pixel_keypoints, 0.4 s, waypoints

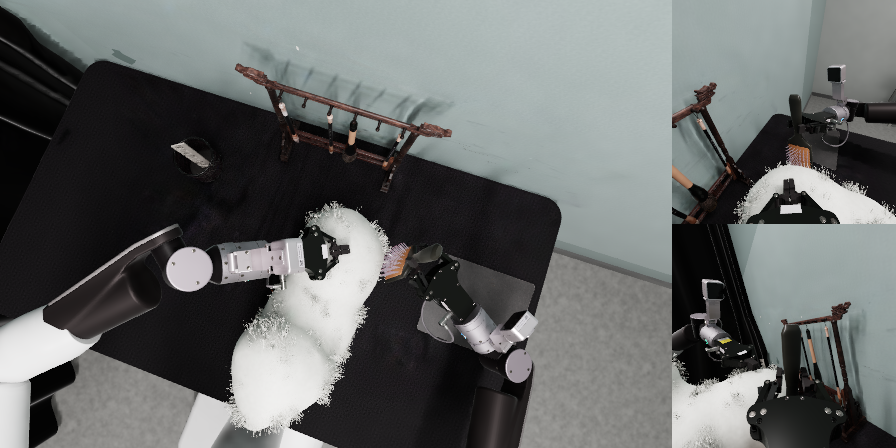R 144 57 689, -63 -74 -22, 69 -67 27, 26. L 12 44 690, 87 -7 48, 12 99 -6, 0. Camera 972, 0 -7 -100

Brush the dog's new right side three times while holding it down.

R606623596578554589586545578 L440550511506549513503528513
